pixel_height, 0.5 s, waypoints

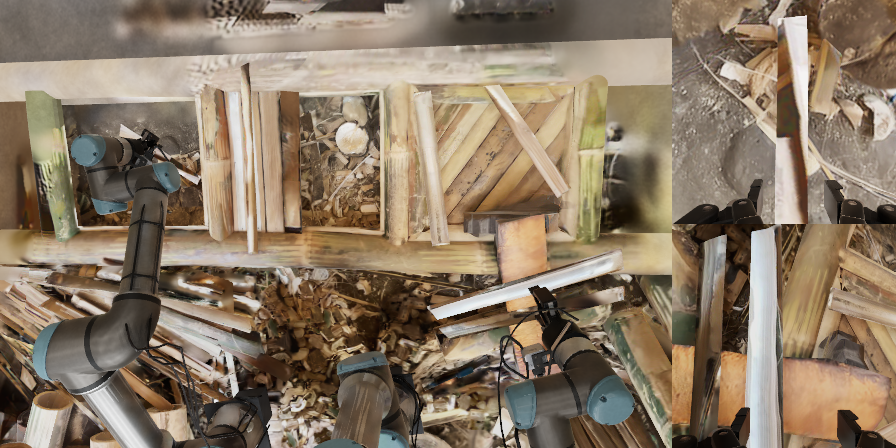R 269 1151 -287, -18 94 31, -29 -35 89, 72. L -768 1414 54, 0 100 0, -54 0 -84, 53. Camera 1446, -15 98 -10, 99 15 0

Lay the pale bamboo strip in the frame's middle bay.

R537303295500500500501 L147153071500500501535
